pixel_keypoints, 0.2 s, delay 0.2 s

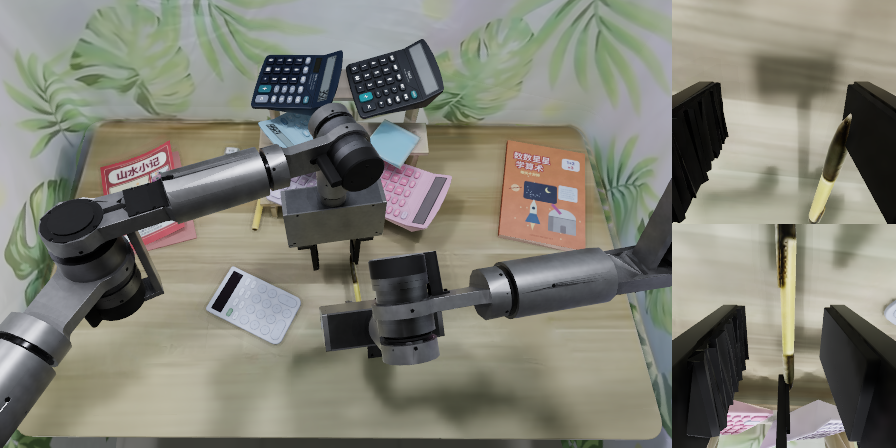R 44 129 717, -7 6 100, -99 11 -8, 36. L -2 54 783, 1 56 83, 99 -13 8, 56. Camera 779, 1 -46 -89

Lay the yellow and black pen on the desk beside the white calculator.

R558645481558623484525630484 L498486497520544498477553499
